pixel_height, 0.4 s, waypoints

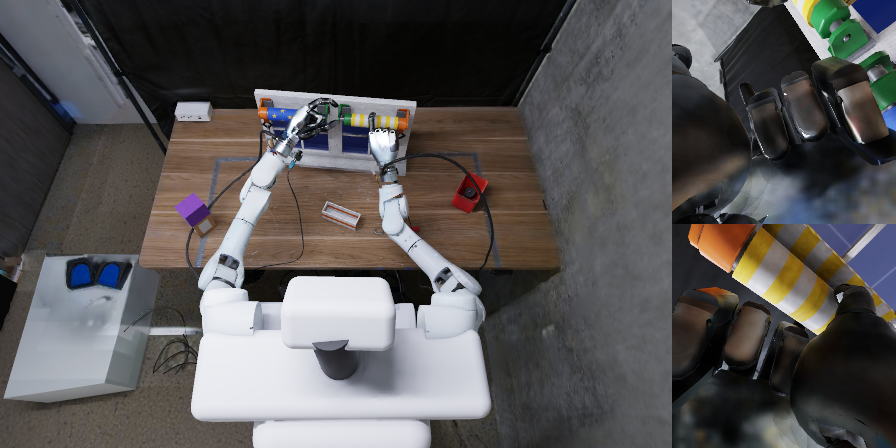R 110 1012 894, -3 23 97, -3 97 -24, 40, tips -25 -137 245, -24 -189 246, -5 -142 145, 20 -138 143, 37 -147 131. L -17 913 839, 99 -13 -1, 0 -1 100, 51, tips -47 136 233, -47 198 231, -20 155 132, 0 156 130, 15 166 116. Camera 1308, -1 89 46, 100 2 0

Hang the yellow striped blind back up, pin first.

R375123296500500500502t498504501i499498500r500500500 L335115395500500500503t500500500i500499500
